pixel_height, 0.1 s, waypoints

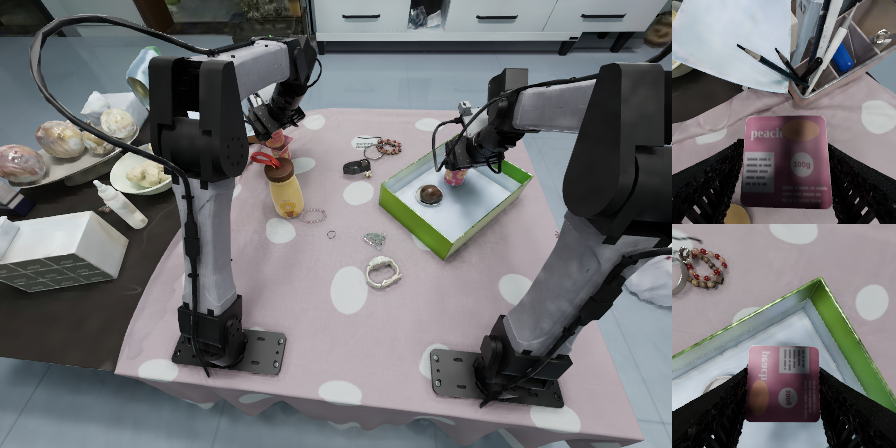R 278 489 511, -6 88 48, 99 0 14, 62. L -185 442 603, -47 80 37, 67 6 74, 78. Camera 551, -4 82 57, 100 5 0

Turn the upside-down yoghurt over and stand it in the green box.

R459164056500500501514 L271126118504499499490
